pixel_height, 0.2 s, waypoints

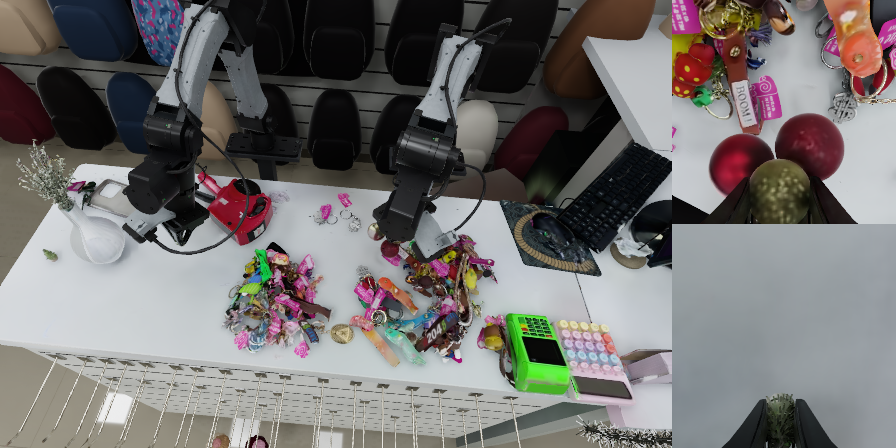R -297 661 417, -21 95 -25, -81 -2 59, 14. L 145 617 410, 1 100 7, -80 5 -59, 28. Camera 748, 3 82 57, 100 -4 0

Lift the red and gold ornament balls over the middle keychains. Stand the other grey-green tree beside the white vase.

R151246080496512501486 L378225148494461499489
